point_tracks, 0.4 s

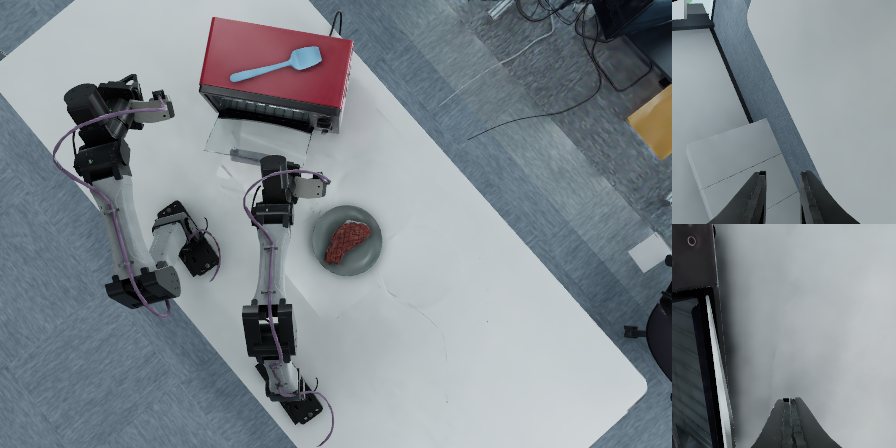R -111 -140 1281, 12 -52 84, -11 84 53, 0. L -425 -296 1074, 4 -77 64, -5 63 77, 15. Camera 1358, 0 -7 -100
0: (281.7, 190.5, 1.180)
1: (291.8, 164.5, 1.276)
2: (291.3, 171.6, 1.286)
10: (115.5, 119.6, 0.998)
11: (135.6, 89.9, 1.087)
12: (131.4, 75.8, 1.060)

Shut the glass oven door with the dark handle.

0: (284.2, 167.0, 1.149)
1: (294.5, 135.4, 1.232)
2: (294.1, 142.5, 1.246)
10: (115.5, 119.6, 0.998)
11: (135.6, 89.9, 1.087)
12: (131.3, 75.7, 1.060)
